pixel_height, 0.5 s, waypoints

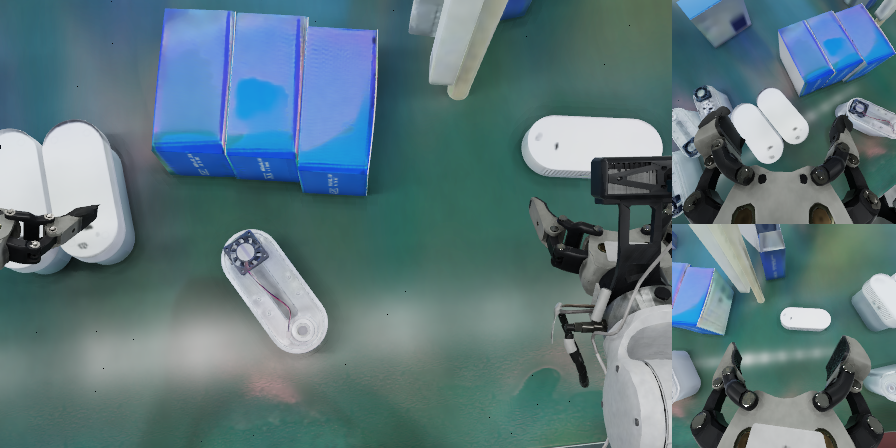R 256 715 176, -2 57 82, 100 -1 2, 120. L -295 715 194, 34 60 72, 90 0 -43, 120. Camera 913, 0 98 20, 100 0 0

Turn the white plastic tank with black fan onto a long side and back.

R390243195489468497500
